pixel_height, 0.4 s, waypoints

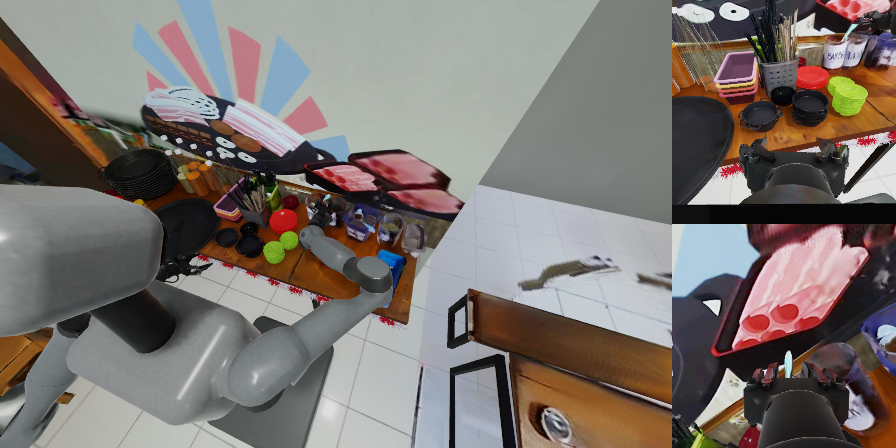R -39 818 806, 16 23 96, 73 62 -27, 43. L -580 893 499, 43 59 68, 85 0 -53, 89. Camera 1018, 0 79 62, 100 0 0

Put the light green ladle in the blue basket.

R328197196500500500457
